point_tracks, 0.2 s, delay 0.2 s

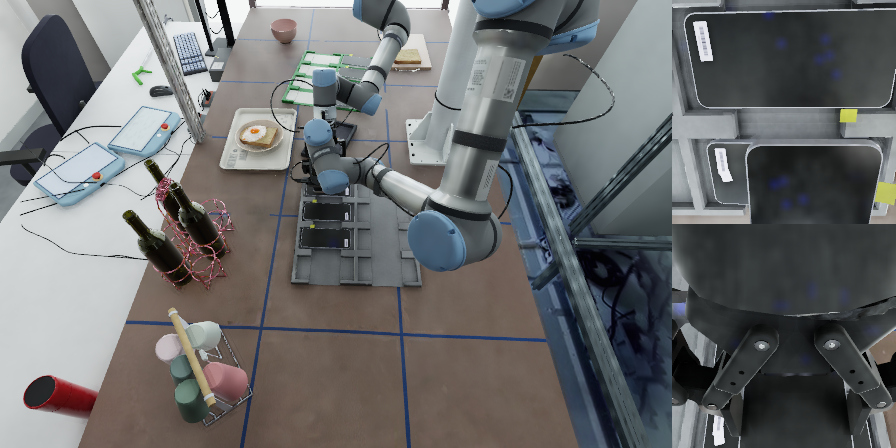R -35 -200 1253, 1 88 48, -100 -2 6, 76. L -37 -170 1233, 3 24 97, -100 -4 4, 76. Camera 995, -1 -58 -82
0: (325.2, 134.1, 1.196)
1: (339.5, 168.0, 1.250)
2: (312.6, 167.6, 1.256)
10: (323.0, 161.3, 1.116)
11: (311.7, 175.1, 1.235)
12: (339.1, 175.9, 1.231)

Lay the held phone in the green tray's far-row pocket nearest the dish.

0: (325.3, 134.1, 1.196)
1: (333.9, 167.9, 1.252)
2: (318.3, 167.7, 1.255)
10: (323.0, 161.4, 1.116)
11: (310.1, 175.1, 1.235)
12: (340.8, 176.0, 1.230)
